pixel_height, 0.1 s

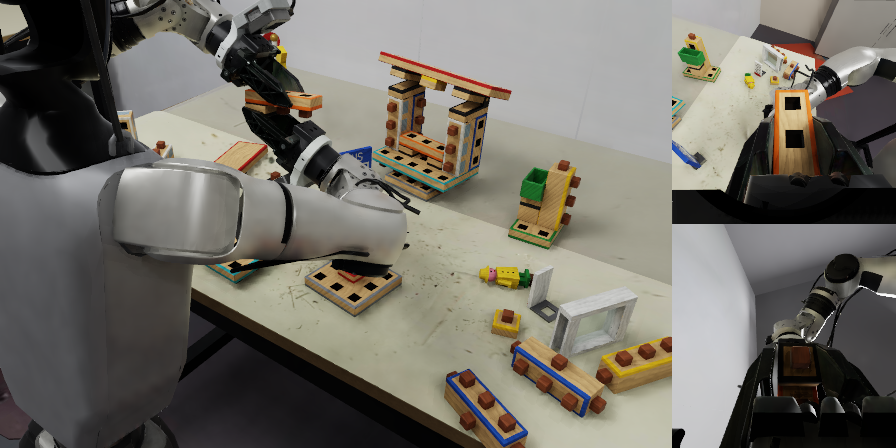R -103 321 745, -76 -43 49, -45 -18 -87, 31. L -54 295 725, 74 45 -49, -45 -21 -87, 31. Camera 541, 0 55 83, 100 0 0

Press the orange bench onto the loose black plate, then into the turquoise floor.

R256111220500500500513 L293098246500500500469
